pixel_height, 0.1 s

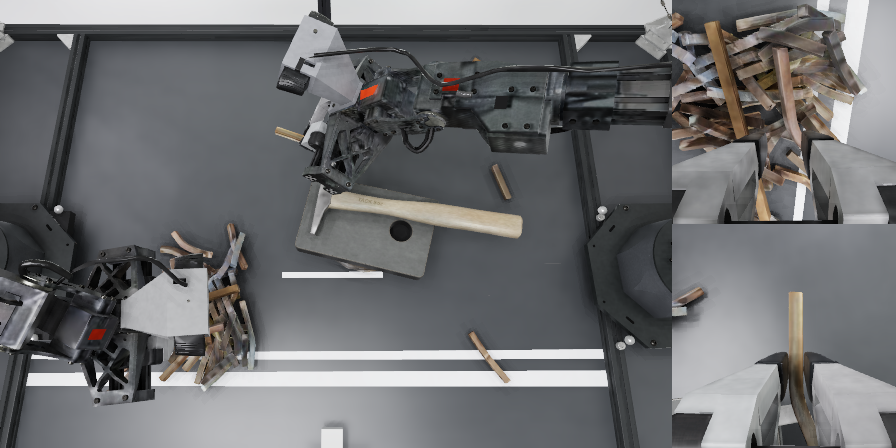R -41 545 278, -59 78 20, 33 1 94, 8. L -199 569 47, 19 98 2, 10 0 -99, 19. Camera 704, -1 96 29, 100 1 0

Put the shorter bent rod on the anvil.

R327165150501501497492 L170328136500500500501
